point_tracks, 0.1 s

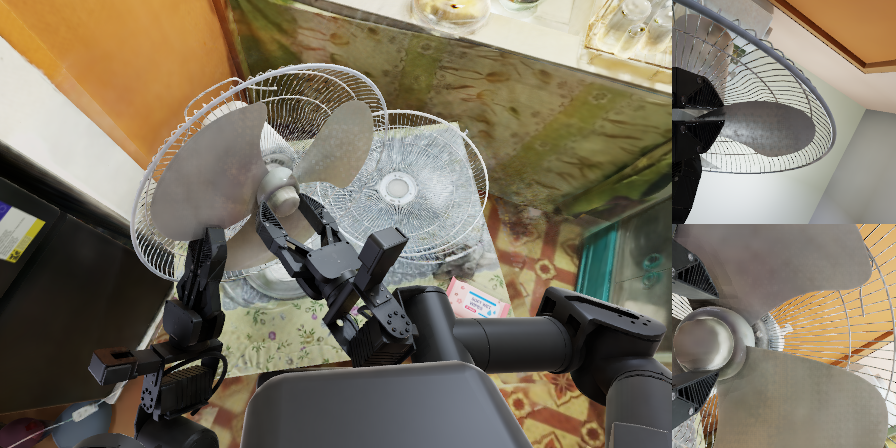R -78 -32 566, -56 -71 42, 74 -21 64, 65. L -179 15 527, 24 -96 -14, 77 28 -57, 11. Camera 898, 0 -35 -94
0: (328.4, 262.4, 0.516)
1: (260.6, 208.3, 0.539)
2: (306.9, 198.5, 0.593)
10: (194.6, 312.5, 0.544)
11: (217.0, 237.7, 0.518)
12: (204.4, 231.2, 0.536)

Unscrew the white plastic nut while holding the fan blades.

0: (328.8, 263.6, 0.519)
1: (268.1, 199.3, 0.534)
2: (301.7, 209.4, 0.607)
10: (194.6, 312.5, 0.544)
11: (214.7, 236.5, 0.522)
12: (206.6, 232.4, 0.533)
